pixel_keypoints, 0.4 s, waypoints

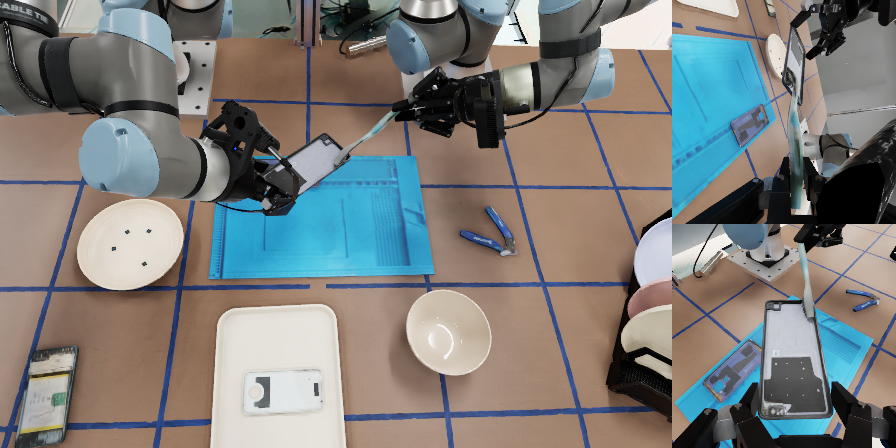R -94 -67 716, 43 0 90, 67 67 -32, 74. L 114 -202 780, -93 8 36, -32 -66 -68, 15. Camera 814, 7 -48 -88

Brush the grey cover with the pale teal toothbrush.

R397429500433424491454456509 L626305509557316515560331501
